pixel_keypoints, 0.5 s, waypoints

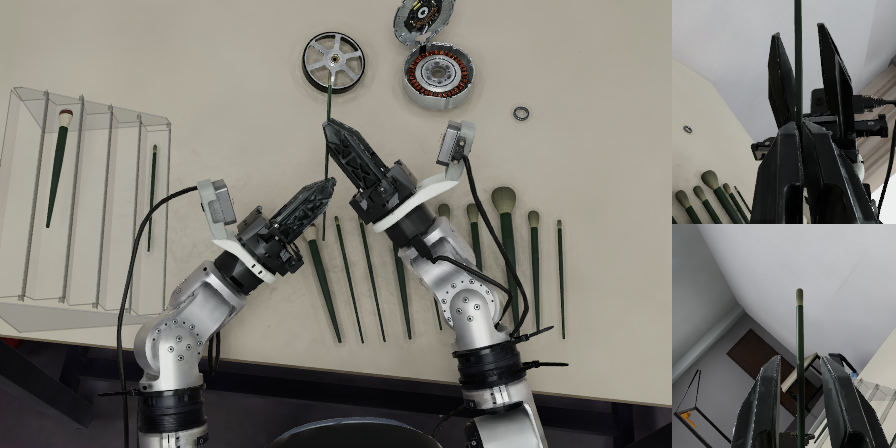R -2 -90 733, -64 -77 -9, 16 -25 96, 25. L -10 -36 748, 72 -69 -4, 20 26 -94, 3. Camera 849, -2 -44 -90

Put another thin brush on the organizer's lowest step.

R597508496514371498522362503 L384573495473452504470446498
